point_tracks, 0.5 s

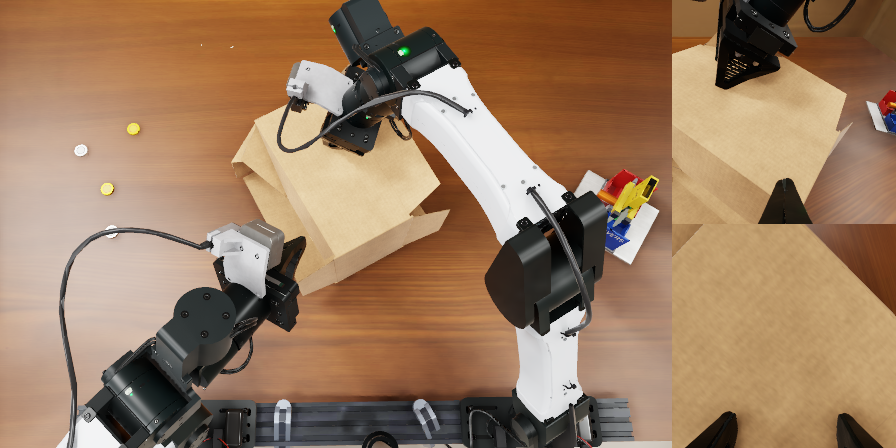R 0 -139 815, -37 14 92, 29 -92 25, 48. L -46 28 687, 56 -63 54, 83 39 -40, 0. Camera 896, 0 -30 -95
0: (371.2, 99.4, 0.705)
1: (328.8, 148.9, 0.806)
2: (342.7, 107.1, 0.824)
10: (232.9, 317.8, 0.622)
11: (304.6, 250.2, 0.683)
12: (291.4, 243.5, 0.691)

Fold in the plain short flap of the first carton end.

0: (369.8, 105.5, 0.716)
1: (329.0, 156.9, 0.816)
2: (342.0, 115.5, 0.835)
10: (251.4, 348.3, 0.661)
11: (313.2, 300.6, 0.750)
12: (303.7, 288.9, 0.750)
